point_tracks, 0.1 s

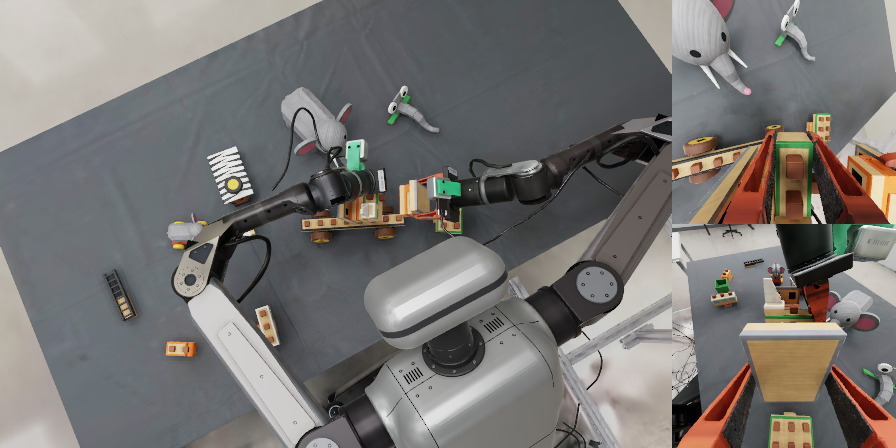R 179 -50 1080, -81 9 57, 1 -99 17, 63. L 81 -96 1129, 41 -17 89, 90 -5 -43, 31. Camera 1281, 0 -21 -98
0: (476.0, 192.7, 1.011)
1: (421.2, 219.4, 1.073)
2: (420.3, 181.0, 1.087)
10: (351.9, 186.5, 1.022)
11: (383.9, 179.6, 1.118)
12: (362.2, 181.7, 1.140)

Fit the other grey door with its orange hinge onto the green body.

0: (474.3, 193.3, 1.012)
1: (419.4, 217.0, 1.074)
2: (418.8, 184.4, 1.087)
10: (351.9, 186.4, 1.022)
11: (381.2, 179.8, 1.121)
12: (364.7, 181.4, 1.138)
